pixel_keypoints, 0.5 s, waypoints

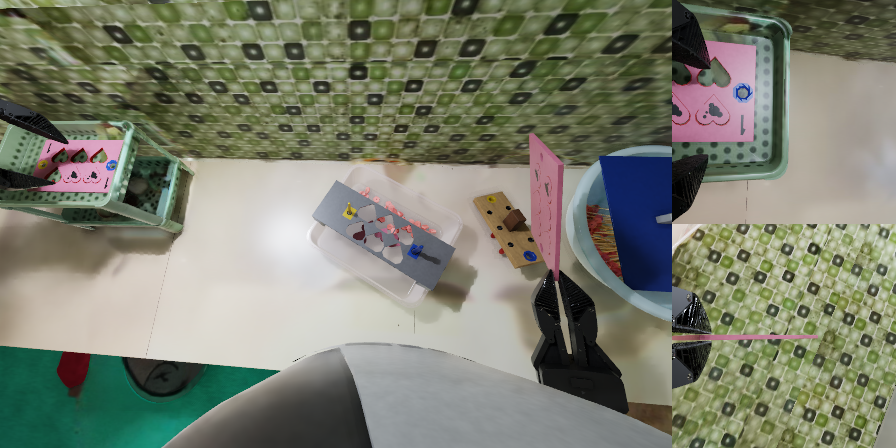R 312 76 358, -11 -99 10, 88 -14 -46, 5. L -491 -109 449, 42 23 88, -4 97 -24, 74. Camera 607, -6 -26 -96

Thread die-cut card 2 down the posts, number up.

R731698510698572514715571505 L122352502219444502234376498
